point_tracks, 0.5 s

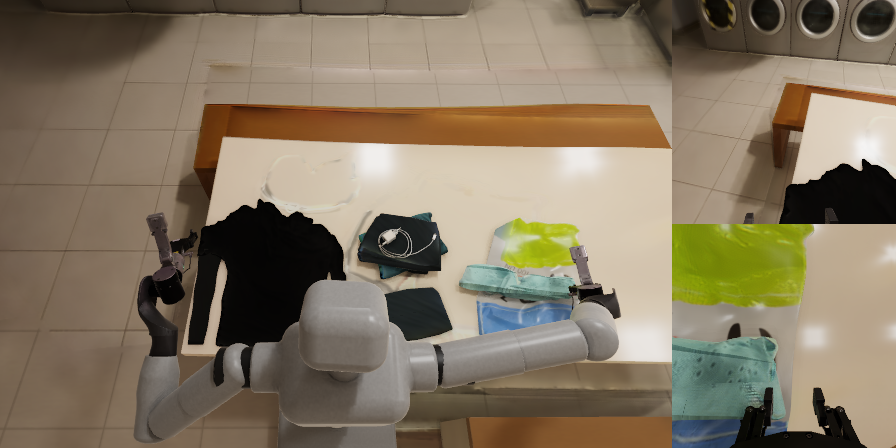R 816 207 1325, 45 -2 89, 87 -19 -44, 39. L -484 39 1239, -23 -47 85, 96 -23 13, 71. Camera 1406, 1 -47 -88
0: (587.3, 293.0, 1.218)
1: (573.2, 287.7, 1.338)
2: (593.7, 285.5, 1.312)
10: (174.9, 258.0, 1.138)
11: (194.0, 233.3, 1.246)
12: (164.1, 240.2, 1.233)

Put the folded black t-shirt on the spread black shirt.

0: (584.6, 295.2, 1.126)
1: (558.0, 291.5, 1.251)
2: (581.8, 281.8, 1.235)
10: (175.0, 258.0, 1.138)
11: (194.0, 233.3, 1.246)
12: (164.2, 240.2, 1.233)
